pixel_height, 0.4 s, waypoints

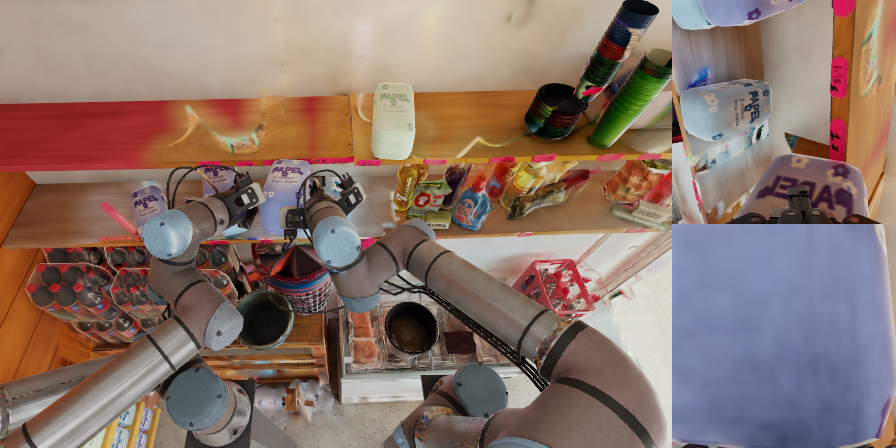R -62 712 573, -19 58 79, 4 -80 59, 48. L -191 706 576, 35 56 75, 4 -81 58, 0. Camera 1096, -1 82 57, 100 1 0

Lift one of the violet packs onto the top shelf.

R310163461508495501499 L256163465509497499499
